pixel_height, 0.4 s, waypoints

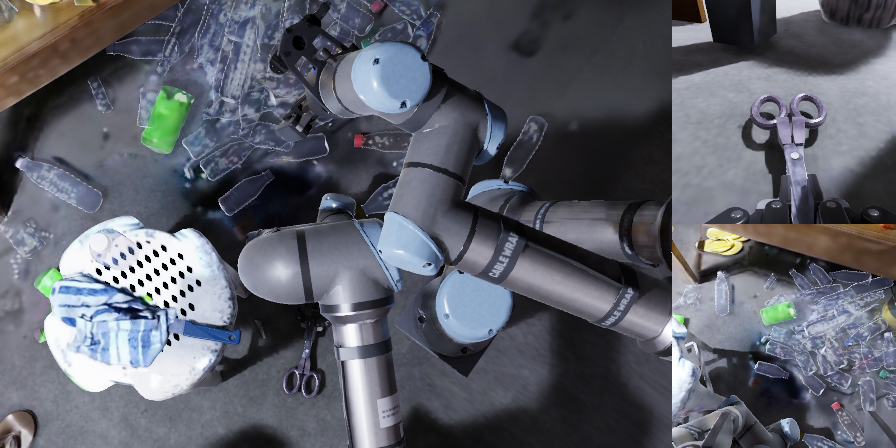R -46 1078 413, -35 90 27, 59 -1 81, 88. L -57 1812 131, -20 49 -84, -97 0 23, 14. Camera 1844, 0 98 21, 100 0 0

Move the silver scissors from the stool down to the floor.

L306338018500508500486
